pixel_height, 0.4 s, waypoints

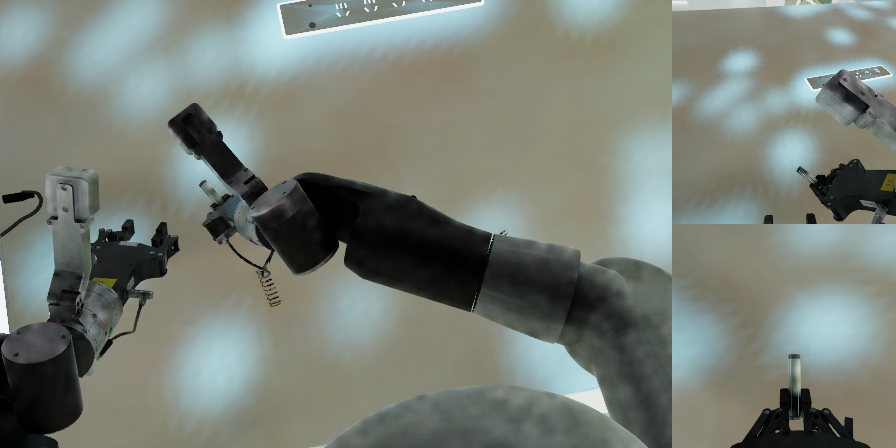R -143 1027 382, -40 82 41, 74 3 67, 11. L -219 921 309, 15 64 75, 99 -9 -13, 32. Camera 1079, 0 94 33, 100 0 0

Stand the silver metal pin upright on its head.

R246224082519470532489 L170230166480546491499
